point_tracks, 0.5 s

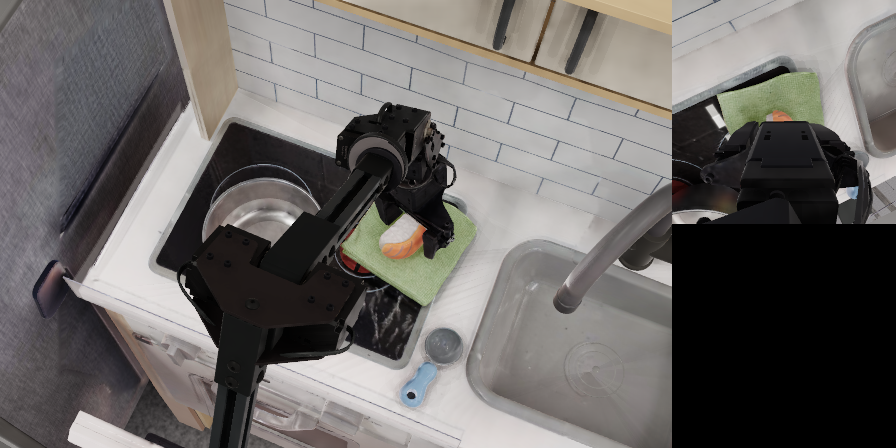R 76 4 898, 11 54 84, 68 57 -46, 50. Camera 856, 0 -42 -91
0: (407.4, 155.0, 0.798)
1: (387.8, 208.0, 0.914)
2: (438.8, 248.4, 0.882)

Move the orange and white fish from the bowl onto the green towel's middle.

0: (412.2, 121.3, 0.747)
1: (390.3, 181.1, 0.863)
2: (445.8, 224.0, 0.831)
